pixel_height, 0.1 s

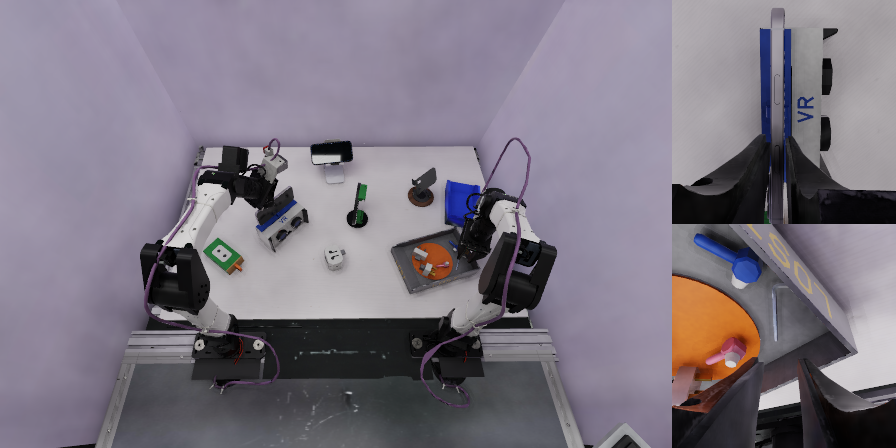R 403 883 423, 3 100 6, 92 -1 -40, 24. L -193 779 554, 45 75 48, 74 -1 -68, 10. Camera 951, 0 85 52, 100 0 0

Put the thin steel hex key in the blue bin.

R464257058501499500494 L269202176497500502490
